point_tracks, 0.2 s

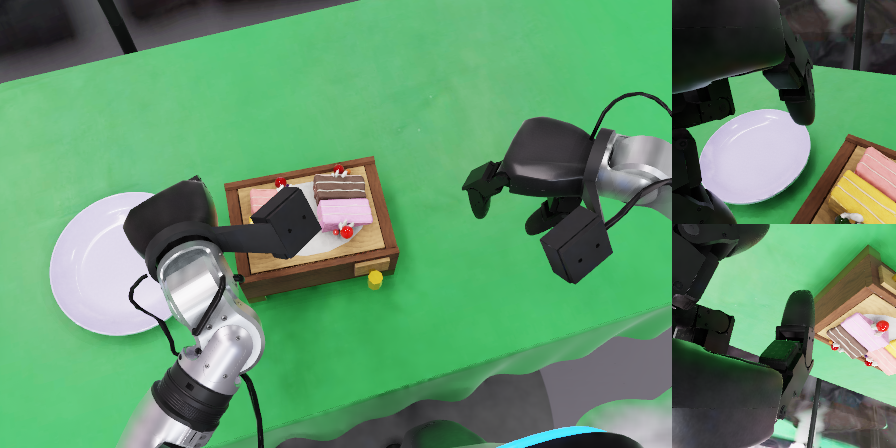R 189 -8 653, -11 44 89, -95 -30 3, 44, tips 13 53 133, 12 106 128, -32 41 64. L -129 21 649, 9 32 94, 30 89 -34, 82, tips -3 -36 123, -3 -133 133, -39 -44 57. Camera 771, 0 -40 -92
0: (553.4, 157.6, 0.546)
1: (533.3, 225.1, 0.652)
2: (478.1, 207.7, 0.654)
3: (0.013, 0.053, 0.133)
4: (0.012, 0.106, 0.128)
5: (-0.032, 0.041, 0.064)
10: (182.6, 204.9, 0.536)
11: (230.2, 286.1, 0.632)
12: (208.3, 202.9, 0.666)
13: (-0.003, -0.036, 0.123)
14: (-0.003, -0.133, 0.133)
15: (-0.039, -0.044, 0.057)

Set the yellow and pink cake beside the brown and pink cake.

0: (553.6, 157.7, 0.546)
1: (535.9, 225.9, 0.652)
2: (475.4, 206.8, 0.654)
3: (0.013, 0.054, 0.133)
10: (139.1, 229.0, 0.513)
11: (199.3, 304.7, 0.611)
12: (185.6, 220.4, 0.642)
13: (-0.003, -0.038, 0.124)
